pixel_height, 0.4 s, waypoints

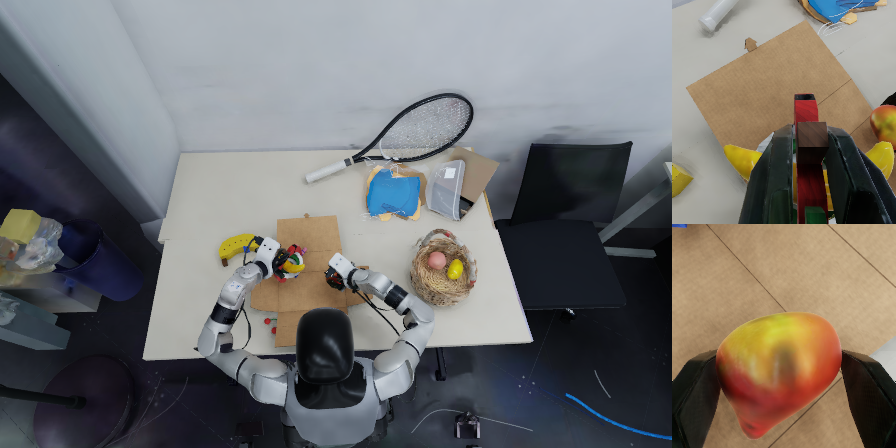R -17 1124 467, -57 70 43, 61 1 79, 59. L -158 993 485, 51 50 70, 81 0 -58, 14. Camera 1174, -1 86 50, 100 1 0

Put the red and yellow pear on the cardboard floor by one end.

R335274049500501500484 L286252180500500500486
